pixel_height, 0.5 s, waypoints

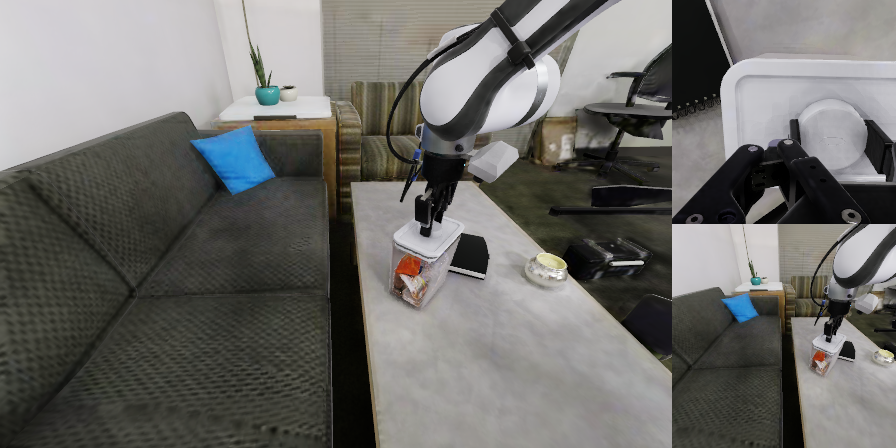R 200 319 482, 1 100 -1, -68 0 -74, 50. Camera 506, -1 54 84, 100 1 0

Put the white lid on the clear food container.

R429231173501500501460
